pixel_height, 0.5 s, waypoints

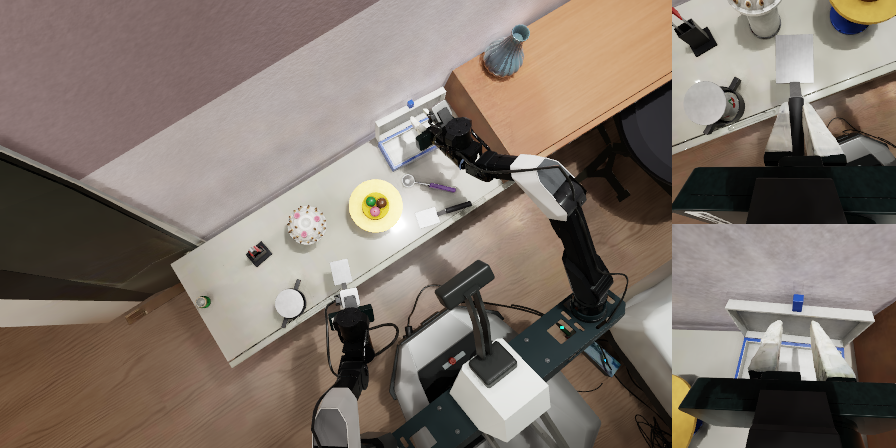R 225 1270 475, -48 48 73, 84 -1 55, 35. L 25 1273 -4, -15 76 64, 98 1 22, 16. Camera 1418, 0 99 15, 100 0 0

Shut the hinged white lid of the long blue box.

R417109159501510502501 L347298145500500500484
